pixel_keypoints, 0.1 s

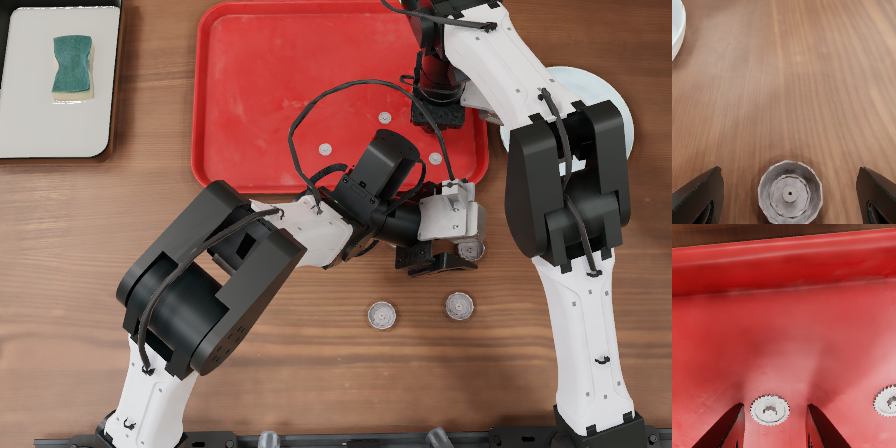R 135 -147 985, 3 32 95, -10 94 -32, 30. L 171 23 913, 86 23 45, -9 95 -31, 65. Camera 913, 0 -30 -95

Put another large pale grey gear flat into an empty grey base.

R606277501597318501595369500 L555494500630576499632478501
